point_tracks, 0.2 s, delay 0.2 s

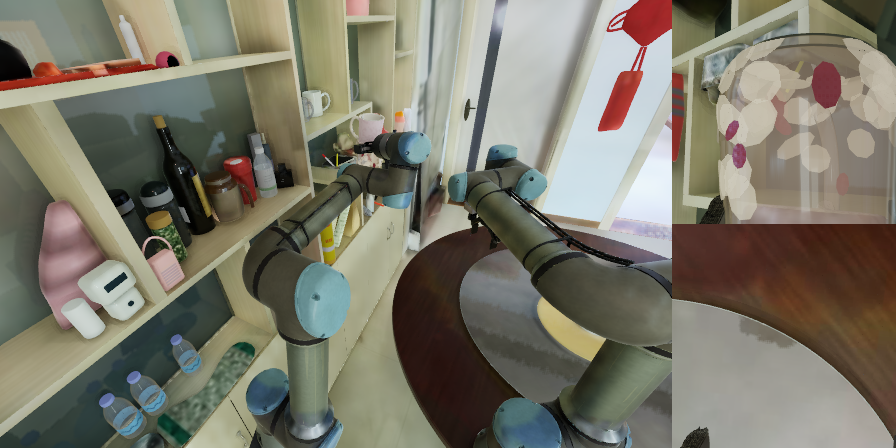R 503 56 978, 9 83 54, -28 -50 82, 88. L 113 -270 977, -27 -28 92, -95 22 -21, 79. Camera 977, -9 -83 -55
0: (490.1, 210.1, 0.912)
1: (494.4, 249.3, 0.934)
2: (472.3, 232.0, 1.022)
10: (383.9, 146.1, 0.867)
11: (355.6, 147.7, 0.967)
12: (382.3, 142.9, 0.988)

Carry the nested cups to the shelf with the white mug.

0: (490.0, 210.2, 0.912)
1: (494.4, 249.3, 0.933)
2: (472.3, 232.0, 1.021)
10: (369.1, 115.5, 0.860)
11: (340.6, 121.3, 0.949)
12: (355.1, 117.9, 0.973)
